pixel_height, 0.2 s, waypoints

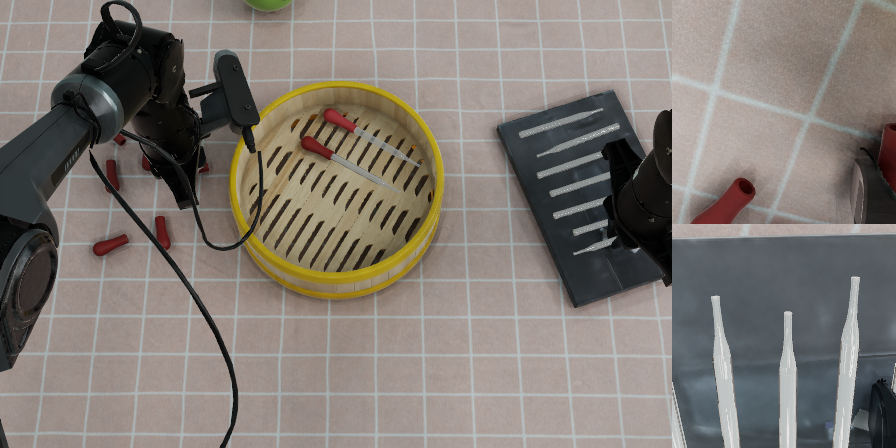R 272 841 296, -1 100 0, 31 0 -95, 6. L -182 853 379, -1 100 -2, 29 -1 -96, 10. Camera 865, -2 94 35, 100 2 0

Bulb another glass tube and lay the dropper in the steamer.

R628232039499500499494 L182163027500500500490
